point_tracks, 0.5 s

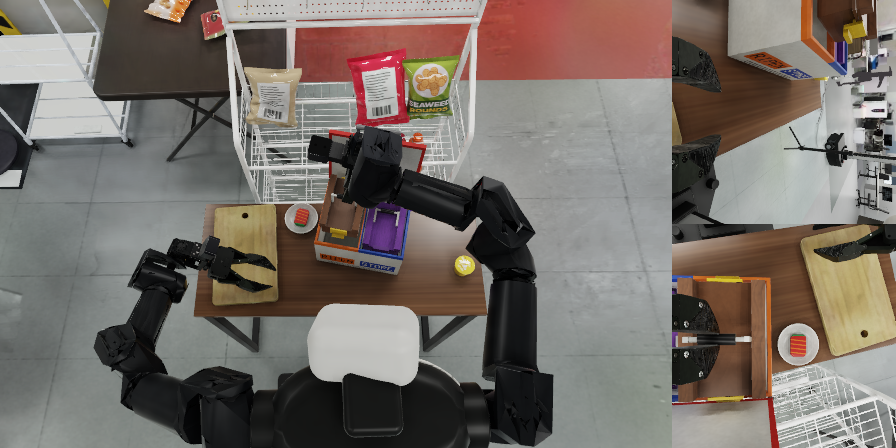R 27 -70 1184, -19 33 93, 20 -91 36, 12. L -176 147 1279, 90 31 31, -19 91 -37, 47. Camera 1347, -1 -38 -93
0: (357.6, 176.1, 1.073)
1: (345.3, 201.9, 1.178)
2: (347.8, 190.4, 1.190)
10: (228.6, 265.3, 1.243)
11: (268.3, 289.6, 1.267)
12: (274.2, 266.3, 1.292)

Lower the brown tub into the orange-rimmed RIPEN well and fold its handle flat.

0: (356.3, 188.5, 1.127)
1: (345.0, 210.3, 1.234)
2: (346.4, 203.6, 1.241)
10: (228.6, 265.3, 1.242)
11: (268.3, 289.8, 1.267)
12: (274.3, 266.1, 1.292)
